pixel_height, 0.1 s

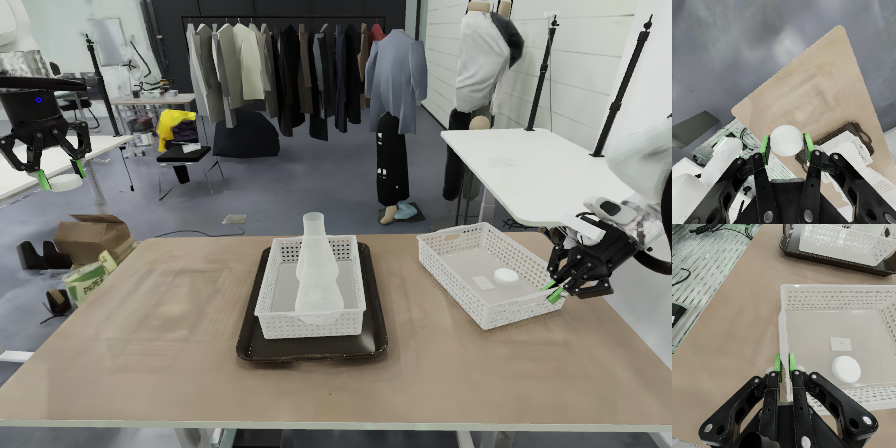R 413 489 581, -69 71 -13, -30 -11 95, 10. L -524 233 648, 0 100 1, 56 -1 83, 53. Camera 553, -2 47 88, 100 4 0

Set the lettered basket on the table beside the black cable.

R546283093500501500490 L063179321500500500460
